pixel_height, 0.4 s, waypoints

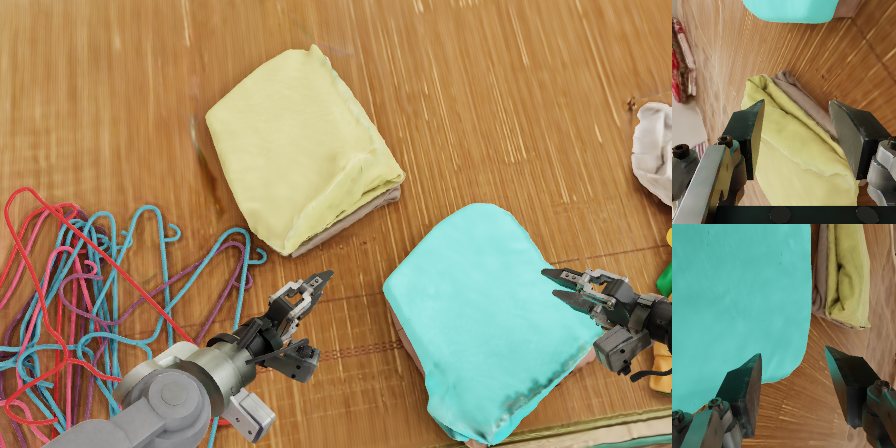R 290 1010 292, -64 60 48, -48 -80 37, 45. L -19 1032 296, 57 51 64, -34 86 -38, 44. Camera 1158, 0 94 35, 100 0 0

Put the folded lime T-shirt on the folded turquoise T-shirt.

R487230150493500490507 L261244125497500503507
